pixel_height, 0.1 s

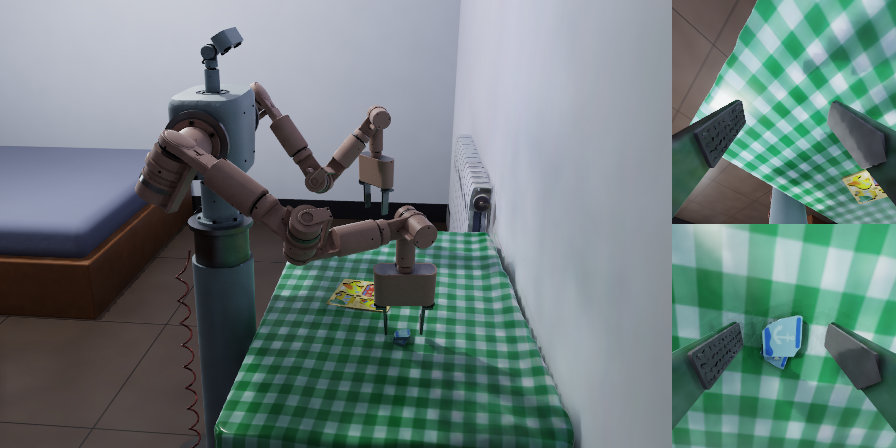R 171 838 1522, 3 98 18, 100 -2 -3, 81. L 138 743 2200, 2 100 2, 60 0 -80, 82. Camera 869, 0 34 94, 100 0 0

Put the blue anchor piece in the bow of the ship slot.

R403329030500500500501 L376207126500500500499
